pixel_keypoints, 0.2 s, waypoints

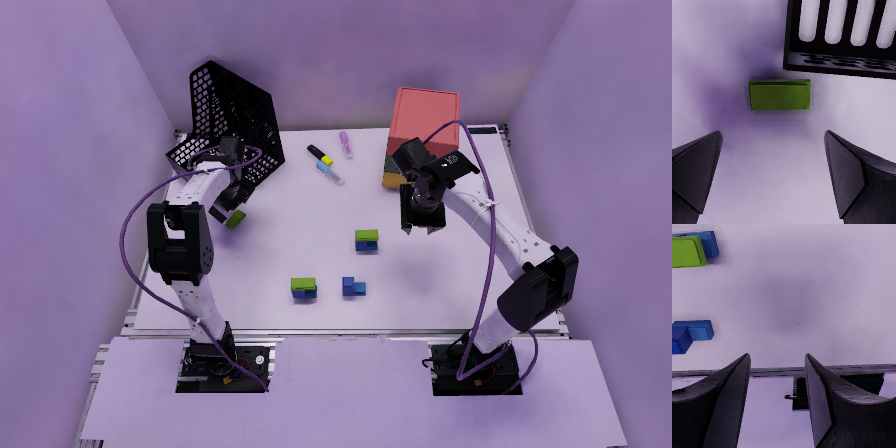R 195 9 878, 6 24 97, 100 -1 -6, 43. L -298 -41 1060, -38 25 89, 56 -70 44, 82. Camera 952, -2 -52 -86

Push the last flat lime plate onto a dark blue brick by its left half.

R598481473573499477600500479 L403459502409458503383497501
